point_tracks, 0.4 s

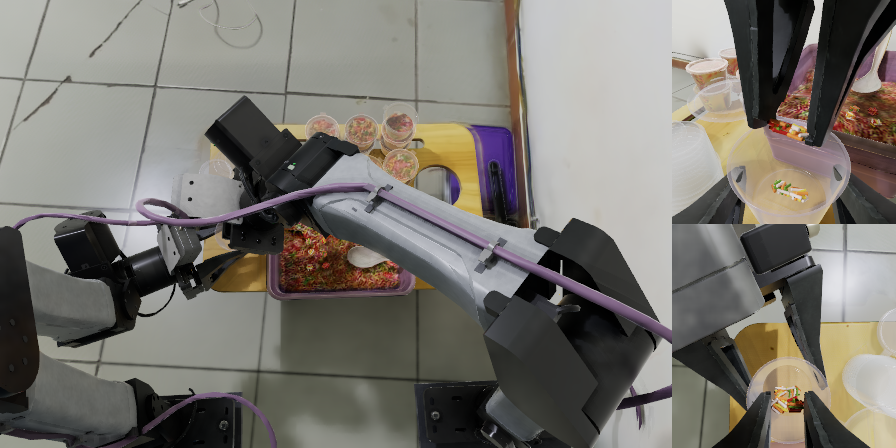R -138 5 630, -55 26 79, -1 -95 31, 17. L -148 21 674, 88 -36 29, 44 86 -27, 44. Camera 727, 2 -30 -95
0: (272.5, 200.3, 0.535)
1: (231.6, 240.9, 0.625)
2: (233.2, 214.6, 0.636)
10: (148.1, 271.8, 0.639)
11: (241.1, 258.4, 0.666)
12: (223.8, 219.4, 0.683)

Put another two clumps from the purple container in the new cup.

0: (290.1, 201.3, 0.524)
1: (249.9, 250.7, 0.613)
2: (251.1, 210.0, 0.630)
10: (148.1, 271.7, 0.639)
11: (240.8, 257.8, 0.666)
12: (223.9, 219.8, 0.683)
